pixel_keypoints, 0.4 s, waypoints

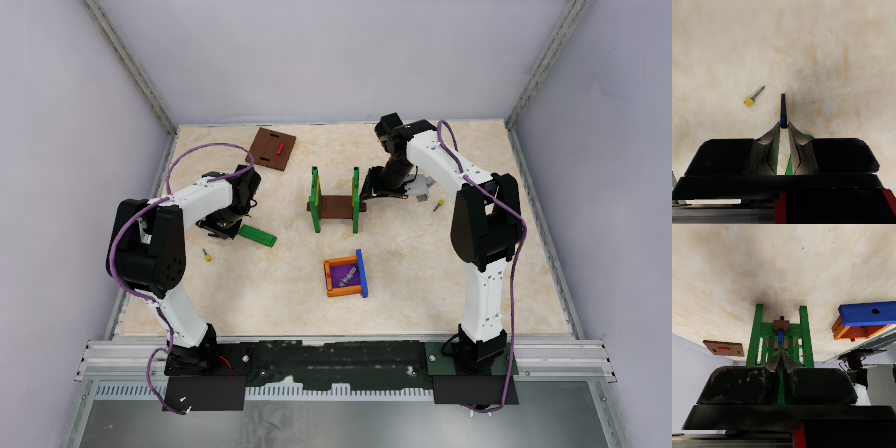R 77 -70 896, -23 47 85, 0 88 -48, 0. L -312 28 931, -61 31 73, 16 -86 49, 11. Camera 862, -3 -48 -88

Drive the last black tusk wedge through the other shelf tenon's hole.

R545419500 L404491487387507486385516492
